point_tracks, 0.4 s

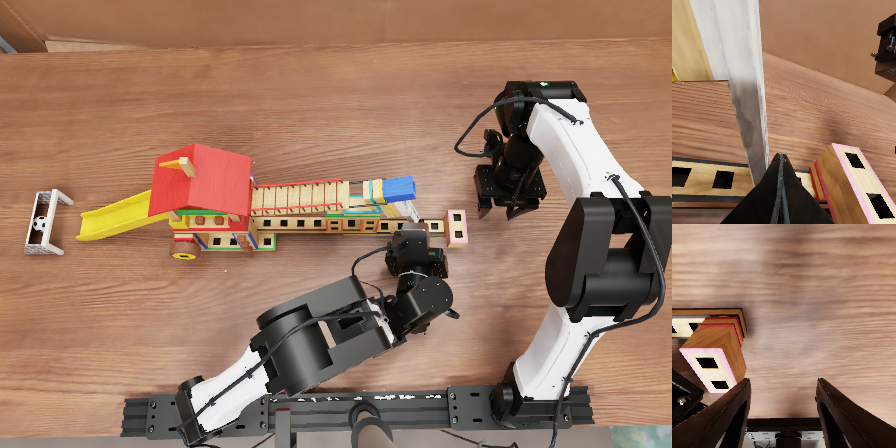R 282 -20 834, 1 58 82, 100 1 -1, 44. L 157 4 864, 20 -84 50, 93 1 -36, 0. Camera 872, -1 -34 -94
0: (516.2, 166.6, 0.737)
1: (477.3, 212.5, 0.835)
2: (513.7, 212.7, 0.834)
10: (414.0, 285.9, 0.803)
11: (427.1, 226.4, 0.860)
12: (416.2, 226.3, 0.867)

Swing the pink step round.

0: (516.2, 166.6, 0.737)
1: (477.1, 212.5, 0.835)
2: (513.9, 212.7, 0.834)
10: (410.8, 282.3, 0.809)
11: (422.7, 223.3, 0.866)
12: (411.8, 223.4, 0.873)
